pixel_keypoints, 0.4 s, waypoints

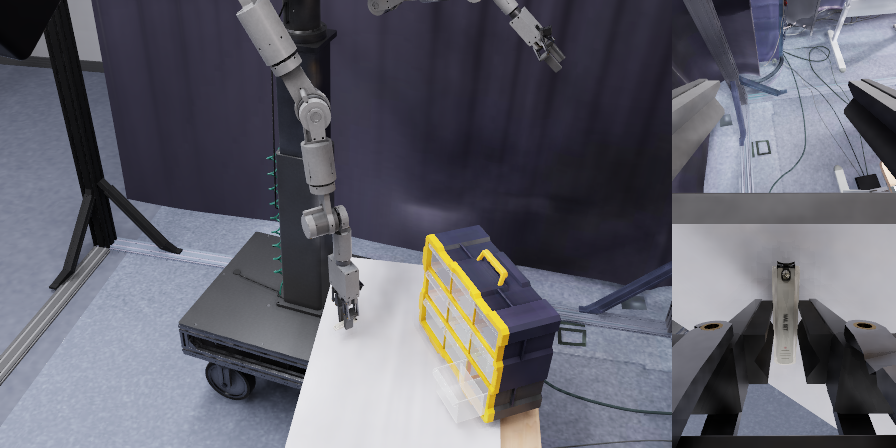R 27 261 1954, 4 81 59, 49 50 -71, 15. L 688 -488 2207, 69 71 14, -37 51 -78, 74. Base. Camera 1381, 0 -83 -56

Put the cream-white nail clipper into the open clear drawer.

R508594500508641497511647502 L697221500 B500500500
